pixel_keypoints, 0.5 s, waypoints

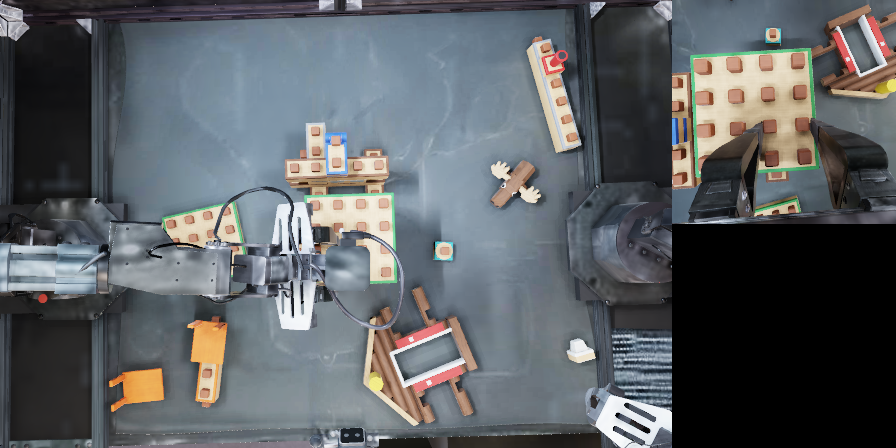R 370 243 649, 1 7 100, 88 48 -4, 57. L 0 52 676, 56 4 83, 3 100 -7, 45. Camera 856, -1 -7 -100

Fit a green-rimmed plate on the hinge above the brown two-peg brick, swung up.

R839823500750750500805795500 L444560525497566527496545522
